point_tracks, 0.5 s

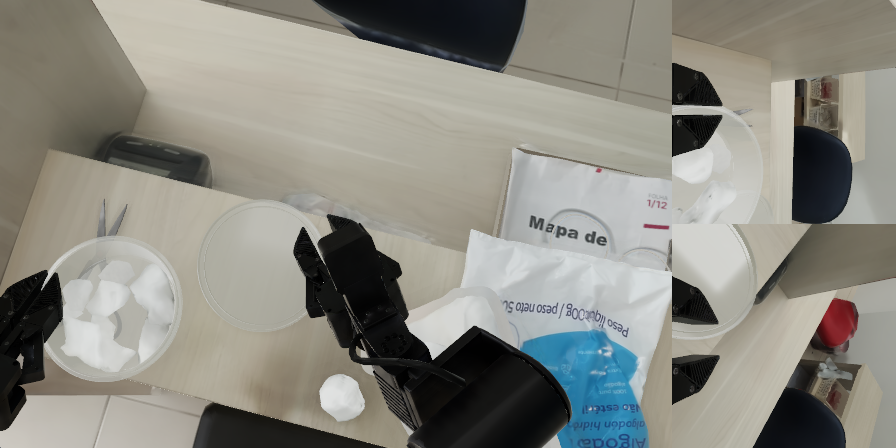R -17 12 882, -32 -51 80, 90 -43 9, 28. L -309 68 809, 20 -61 77, 97 24 -6, 8. Camera 898, 0 -22 -98
0: (356.9, 294.5, 0.786)
1: (302.8, 243.3, 0.880)
2: (340.1, 225.6, 0.884)
10: (-16.4, 373.8, 0.717)
11: (58.5, 291.4, 0.808)
12: (34.0, 285.0, 0.810)

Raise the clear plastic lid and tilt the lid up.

0: (353.9, 293.7, 0.799)
1: (300.7, 243.6, 0.893)
2: (337.1, 226.2, 0.897)
10: (-16.3, 373.7, 0.717)
11: (55.2, 290.5, 0.808)
12: (37.5, 285.8, 0.810)
